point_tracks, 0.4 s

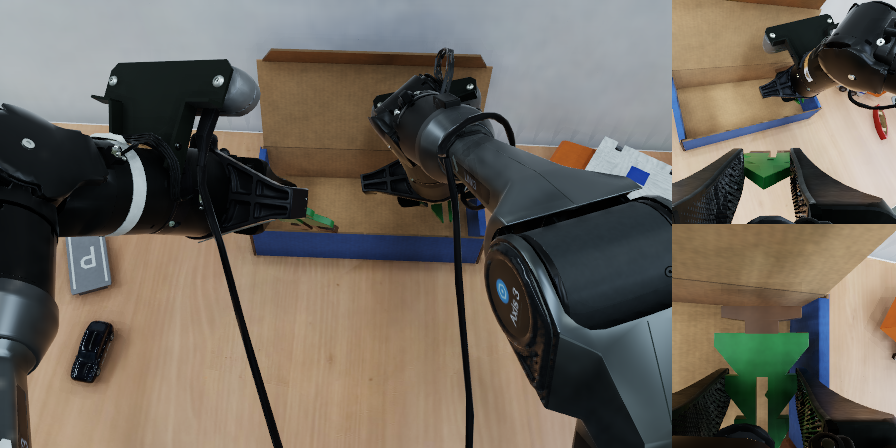R 128 -38 745, 27 23 93, 96 -12 -25, 43. L -56 -25 510, 53 -2 85, 85 11 -52, 31. Camera 655, 0 -56 -83
0: (430.4, 158.7, 0.633)
1: (417.2, 195.2, 0.753)
2: (470.8, 188.0, 0.737)
10: (152.5, 189.0, 0.408)
11: (292.2, 196.1, 0.497)
12: (243.0, 191.1, 0.523)

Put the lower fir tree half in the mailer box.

0: (427.5, 172.7, 0.650)
1: (432.9, 204.2, 0.764)
2: (449.4, 202.3, 0.759)
10: (152.3, 189.2, 0.408)
11: (276.5, 194.7, 0.505)
12: (257.1, 192.7, 0.515)
